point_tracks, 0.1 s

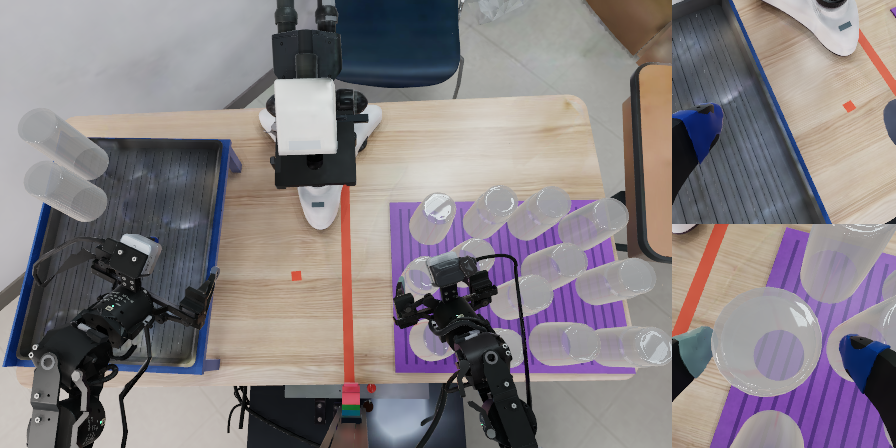R 156 88 741, -17 -45 88, 96 -29 4, 83. L -223 48 637, 36 -51 78, 90 40 -16, 100. Camera 868, -5 -29 -96
0: (456.1, 320.0, 0.636)
1: (398.3, 283.8, 0.739)
2: (455.2, 266.3, 0.743)
10: (124.2, 310.5, 0.543)
11: (219.8, 273.2, 0.627)
12: (151.1, 240.0, 0.646)

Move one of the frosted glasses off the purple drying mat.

0: (456.1, 321.2, 0.637)
1: (398.1, 284.8, 0.739)
2: (454.3, 266.9, 0.744)
10: (124.1, 310.6, 0.543)
11: (219.7, 273.3, 0.627)
12: (151.0, 240.1, 0.646)
